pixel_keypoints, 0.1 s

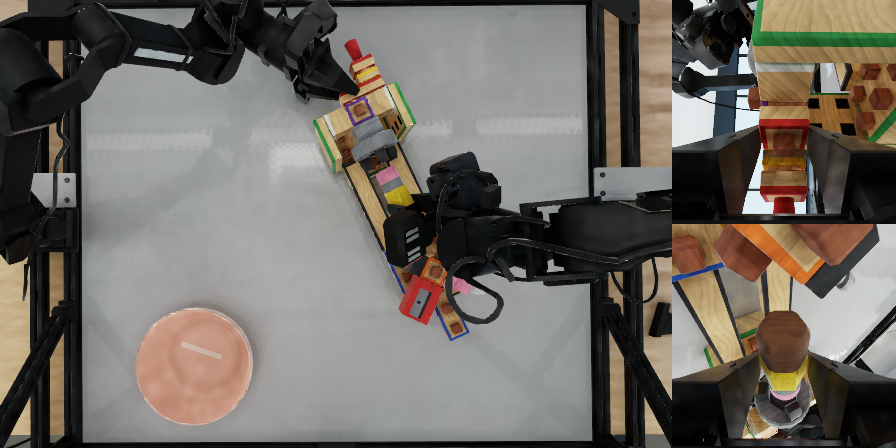R 94 -26 600, -60 -26 76, -78 38 -49, 34. L 20 -184 605, 84 55 0, -1 1 100, 31. Camera 716, -1 -1 -100

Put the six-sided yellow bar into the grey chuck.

R639504503571466488562473516 L443236500513309475515302526
